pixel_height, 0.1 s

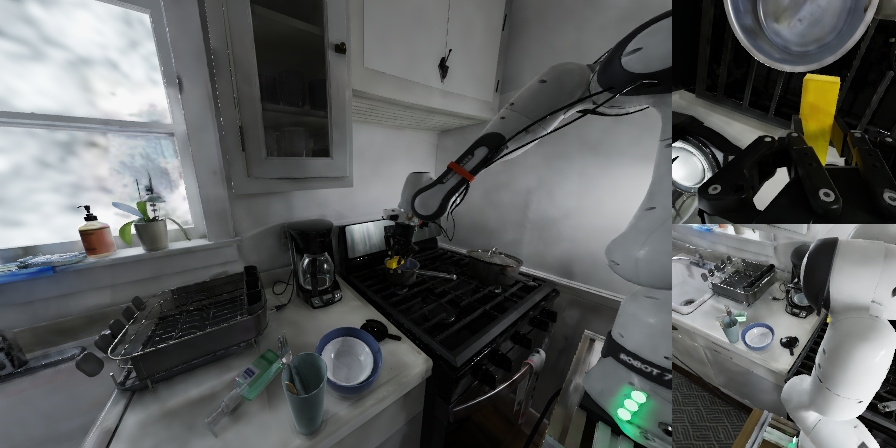R 230 318 707, -16 98 15, 68 22 -70, 32. Camera 495, -1 22 97, 100 3 0

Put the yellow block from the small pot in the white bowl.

R392262182500506500468
